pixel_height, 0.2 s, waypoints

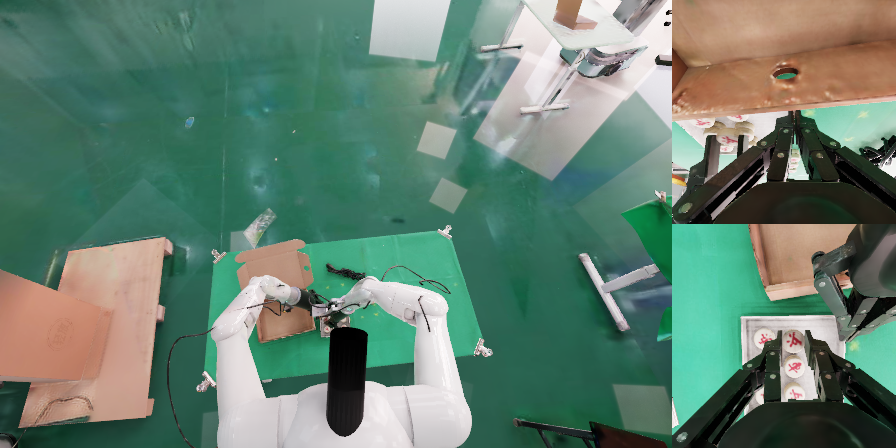R -67 1391 285, -38 93 -4, -9 0 100, 24. L -82 1417 350, 45 89 5, -9 0 100, 2. Camera 1442, -2 88 48, 100 2 0

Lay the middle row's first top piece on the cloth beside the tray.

R327319052500500500496 L323306025500500500498
